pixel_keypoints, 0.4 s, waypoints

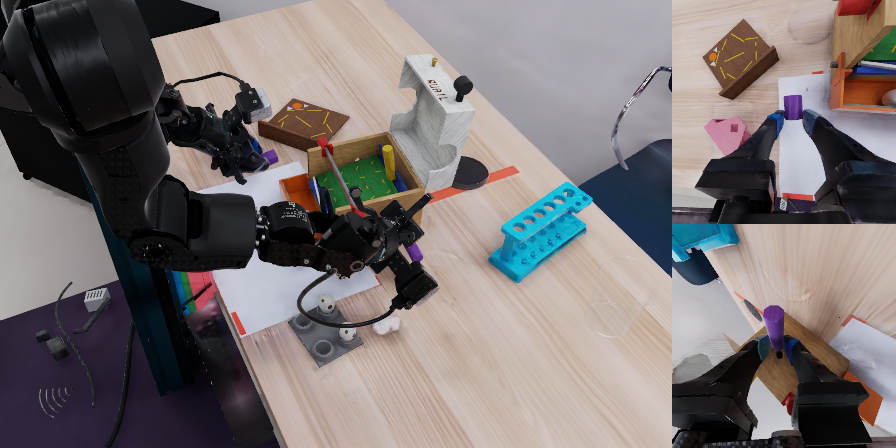R 95 14 966, 40 -5 91, -69 64 34, 16. L -118 -103 1081, 58 24 78, 39 76 -53, 22. Camera 771, 0 -69 -73

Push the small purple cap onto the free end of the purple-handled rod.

R537524500572509503562522497 L381352514443396507441380495
